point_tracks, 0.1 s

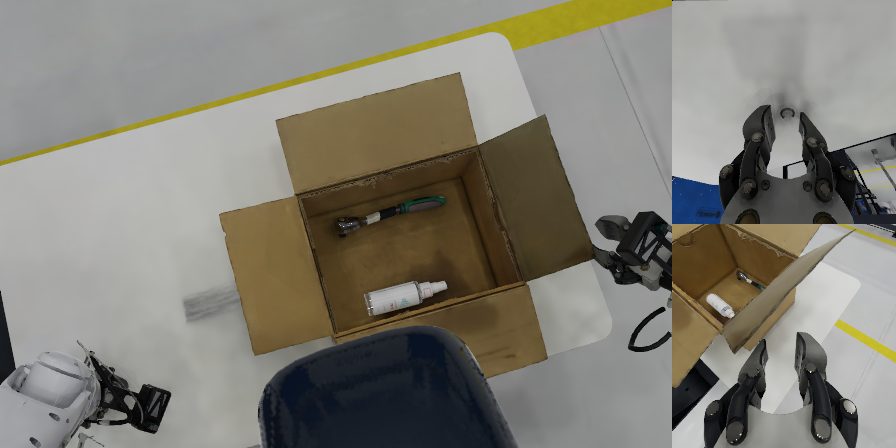R 383 19 1131, -73 -38 57, 56 -81 18, 33. L -378 286 1261, 3 25 97, -33 92 -23, 32. Camera 1309, 0 -22 -98
0: (673.5, 270.5, 1.063)
1: (585.1, 251.2, 1.127)
2: (603.2, 222.3, 1.136)
10: (81.4, 394.4, 1.145)
11: (100.8, 412.2, 1.255)
12: (113.3, 381.7, 1.267)

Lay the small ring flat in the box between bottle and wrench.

0: (673.6, 270.5, 1.063)
1: (585.0, 251.6, 1.126)
2: (603.4, 222.0, 1.136)
10: (80.7, 394.9, 1.150)
11: (100.0, 412.7, 1.260)
12: (112.4, 382.4, 1.272)
